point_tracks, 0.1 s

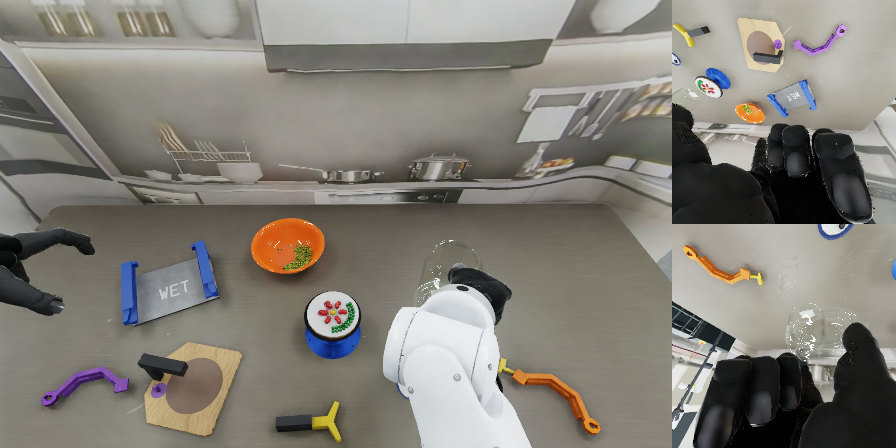R 185 133 581, -19 46 86, -81 42 -41, 59, tips -35 -117 180, -36 -195 180, -13 -137 112, 1 -131 102, 13 -132 90. L -357 93 457, 63 59 51, -25 -46 85, 94, tips -39 102 184, -38 216 180, 2 139 117, 13 138 106, 27 128 86. Camera 696, -1 -71 -70
0: (494.0, 282.6, 0.478)
1: (467.6, 294.6, 0.597)
2: (434.0, 319.9, 0.565)
3: (-0.035, -0.117, 0.180)
4: (-0.036, -0.195, 0.180)
5: (-0.013, -0.137, 0.112)
6: (0.001, -0.131, 0.102)
7: (0.013, -0.132, 0.090)
10: (-59.4, 243.8, 0.396)
11: (70.0, 271.3, 0.506)
12: (32.0, 329.5, 0.409)
13: (-0.039, 0.102, 0.184)
14: (-0.038, 0.216, 0.180)
15: (0.002, 0.139, 0.117)
16: (0.013, 0.138, 0.106)
17: (0.027, 0.128, 0.086)

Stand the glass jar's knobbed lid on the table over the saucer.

0: (485.9, 308.9, 0.477)
1: (457.6, 318.4, 0.593)
2: (430.1, 341.2, 0.565)
10: (-59.3, 243.8, 0.396)
11: (70.1, 271.3, 0.506)
12: (31.9, 329.6, 0.409)
